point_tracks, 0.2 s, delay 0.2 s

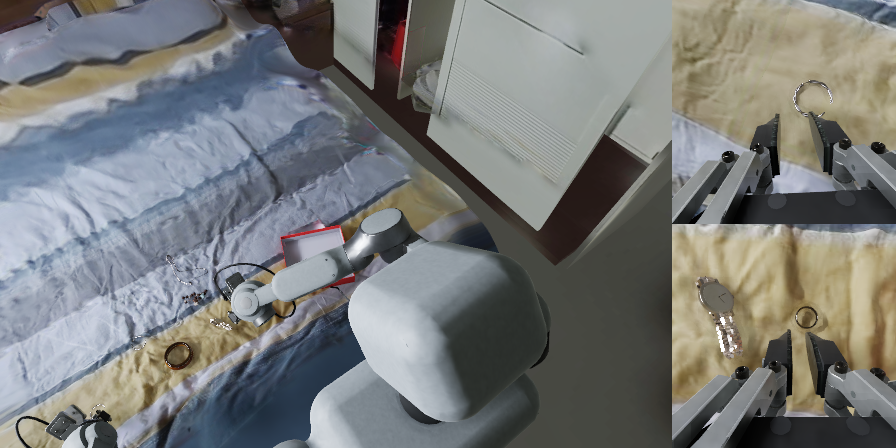R -276 265 1261, -23 30 92, 75 -54 37, 15. L -619 510 1080, -45 25 86, 52 -71 48, 23. Camera 1228, 0 -57 -82
0: (244.8, 308.1, 1.151)
1: (238.4, 316.7, 1.255)
2: (248.2, 309.3, 1.268)
10: (90.8, 432.0, 0.977)
11: (99.8, 416.3, 1.091)
12: (86.4, 432.1, 1.070)

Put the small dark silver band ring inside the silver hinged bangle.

0: (243.3, 306.8, 1.161)
1: (236.9, 315.5, 1.265)
2: (246.8, 308.1, 1.278)
10: (90.8, 432.0, 0.977)
11: (99.7, 416.5, 1.090)
12: (86.6, 431.9, 1.070)
